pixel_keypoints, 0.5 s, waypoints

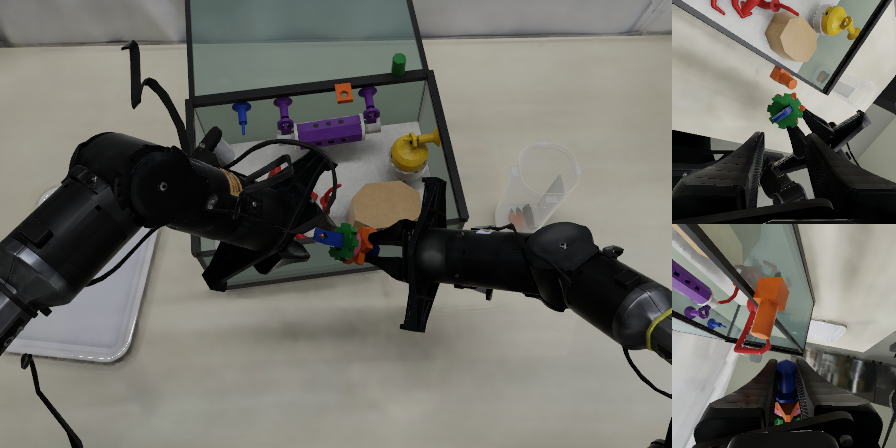R 42 29 699, -75 -5 66, -18 97 -14, 14. L -27 11 617, 52 21 83, 66 -72 -24, 35. Camera 852, -1 -40 -92

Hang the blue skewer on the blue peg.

R622549486534517492531542496 L393479496477476513458545496
